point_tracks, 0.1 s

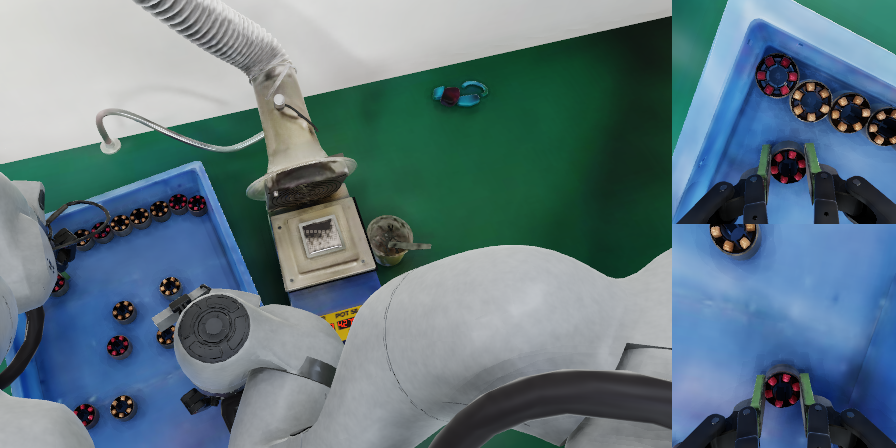R -157 238 868, -12 41 90, 76 -55 35, 34. L -464 94 954, -14 40 90, 61 -69 40, 34. Camera 893, 0 -51 -86
0: (226.6, 369.2, 0.760)
1: (215.5, 395.7, 0.859)
2: (245.1, 372.3, 0.878)
10: (28.0, 255.5, 0.846)
11: (65.5, 269.7, 0.965)
12: (39.2, 293.5, 0.943)

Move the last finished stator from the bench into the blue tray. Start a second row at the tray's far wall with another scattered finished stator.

0: (223.7, 366.9, 0.766)
1: (223.4, 384.3, 0.872)
2: (234.7, 375.6, 0.879)
10: (30.1, 255.9, 0.851)
11: (59.9, 277.8, 0.963)
12: (50.0, 286.6, 0.955)
